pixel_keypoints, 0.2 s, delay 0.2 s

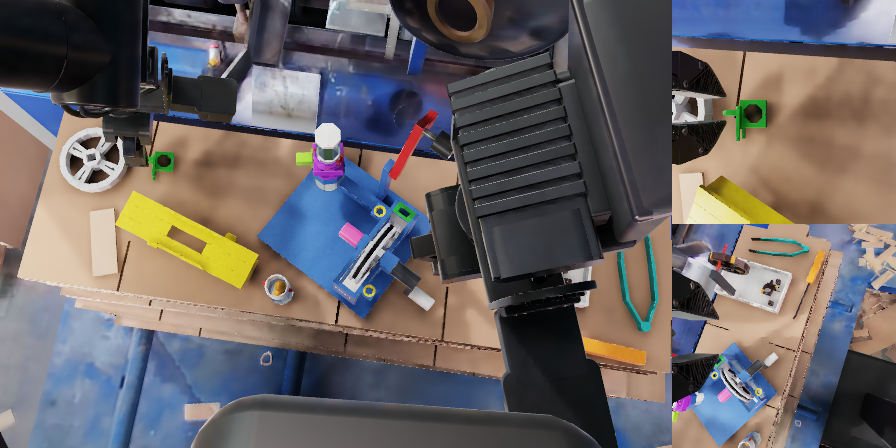R 121 26 487, 16 16 97, -97 19 12, 31. L -287 -110 846, -24 24 94, 1 97 -24, 21. Camera 773, 0 -25 -97

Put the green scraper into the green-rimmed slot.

R658514500675536499609555501 L302355539308420534310386533
